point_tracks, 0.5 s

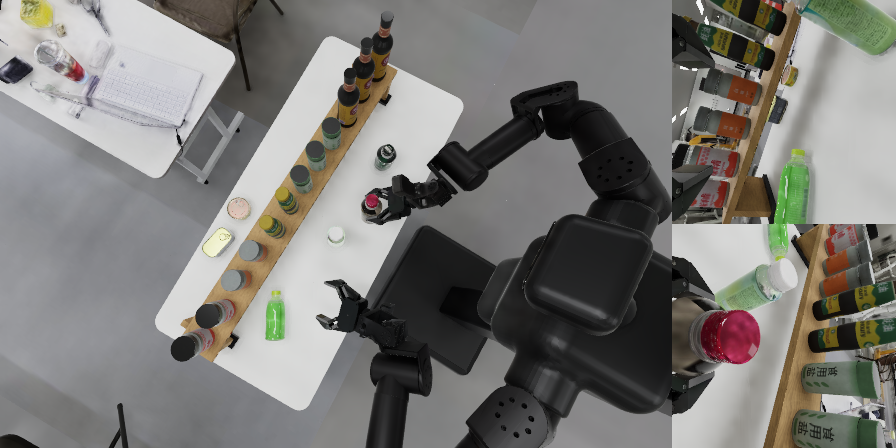R 100 -47 1004, -84 18 52, -2 -96 29, 65. L -38 199 884, -82 -26 51, -24 97 11, 88. Camera 1124, 0 -14 -99
0: (406.7, 200.1, 0.942)
1: (369.8, 222.1, 0.992)
2: (368.4, 195.4, 1.017)
10: (360.3, 316.7, 0.823)
11: (316.9, 317.7, 0.890)
12: (326.4, 279.4, 0.878)

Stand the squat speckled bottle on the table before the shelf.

0: (397.9, 190.7, 1.001)
1: (362.3, 205.4, 1.056)
2: (361.7, 186.4, 1.066)
10: (350.9, 314.7, 0.838)
11: (313.7, 321.3, 0.915)
12: (313.3, 284.3, 0.894)
